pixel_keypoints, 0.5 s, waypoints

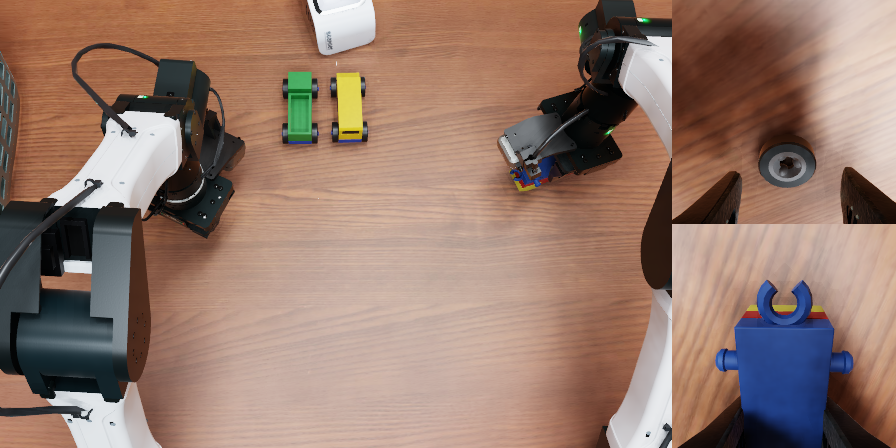R 283 -79 973, -16 40 90, -37 -87 32, 32. L -178 -10 940, -2 35 94, 90 42 -14, 44. Camera 916, 2 -33 -94

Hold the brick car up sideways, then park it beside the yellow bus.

R764355471721419487715398474 L344433500385506500339473501
